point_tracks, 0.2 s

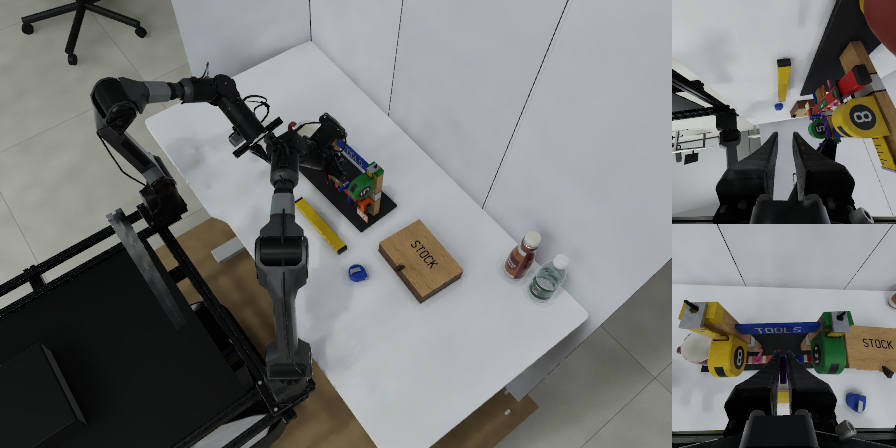R 6 -151 1385, 51 4 86, 63 66 -41, 7. L -149 -158 1421, 61 77 19, 74 -64 20, 18. Camera 1291, 0 -52 -85
0: (311.1, 154.1, 1.282)
1: (335.0, 158.0, 1.391)
2: (342.2, 165.1, 1.379)
10: (244.8, 121.3, 1.399)
11: (281.6, 155.6, 1.425)
12: (270.0, 165.0, 1.417)

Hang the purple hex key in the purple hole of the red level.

0: (312.2, 153.9, 1.283)
1: (337.2, 158.4, 1.390)
2: (342.4, 163.5, 1.382)
